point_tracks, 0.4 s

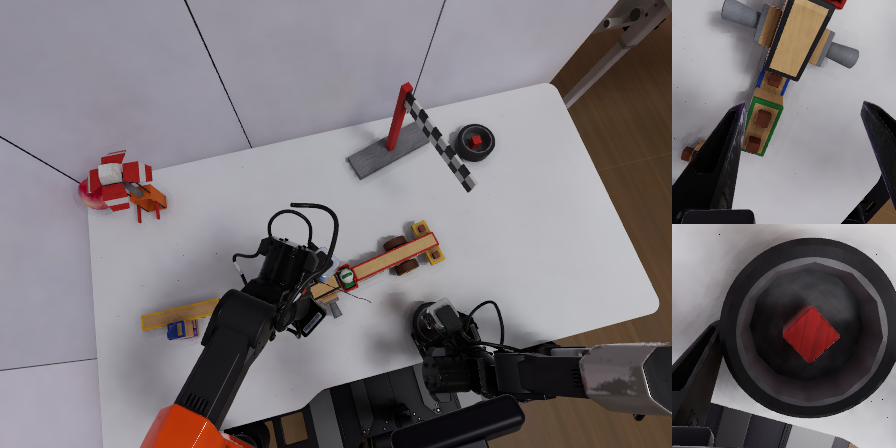R 203 210 768, -24 -19 95, 87 -48 12, 92. L -50 133 668, 24 10 97, 72 65 -25, 68. Camera 823, 0 -28 -96
0: (466.8, 355.7, 0.654)
1: (410.9, 338.8, 0.762)
2: (456.0, 311.5, 0.775)
10: (283.1, 305.0, 0.553)
11: (325.5, 314.9, 0.658)
12: (291.5, 281.0, 0.679)

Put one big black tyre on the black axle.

0: (466.7, 355.0, 0.654)
1: (411.0, 338.7, 0.763)
2: (456.7, 311.0, 0.776)
10: (264.5, 305.6, 0.558)
11: (306.7, 309.1, 0.667)
12: (270.2, 289.2, 0.683)
